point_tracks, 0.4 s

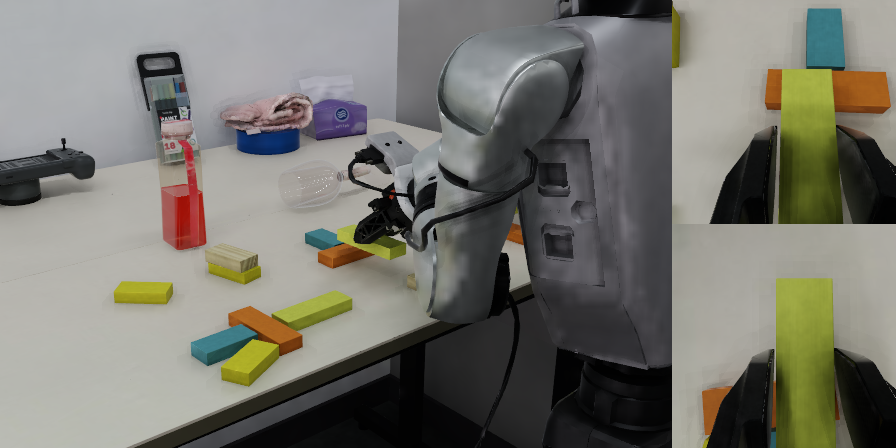R 214 -30 1071, -48 87 -6, -56 -25 79, 28. L 42 11 969, -54 39 75, 74 -22 64, 28. Camera 386, 0 -94 -34
0: (541.1, 122.6, 1.078)
1: (512.0, 205.8, 1.052)
2: (485.9, 197.5, 1.090)
10: (434.7, 190.9, 0.879)
11: (385.6, 229.0, 0.984)
12: (357.1, 238.0, 0.953)

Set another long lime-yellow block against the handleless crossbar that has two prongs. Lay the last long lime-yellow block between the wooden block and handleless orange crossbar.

0: (537.3, 129.1, 1.084)
1: (506.6, 211.6, 1.065)
2: (494.4, 208.2, 1.079)
10: (444.5, 196.4, 0.880)
11: (387.5, 236.0, 0.977)
12: (375.5, 239.7, 0.965)
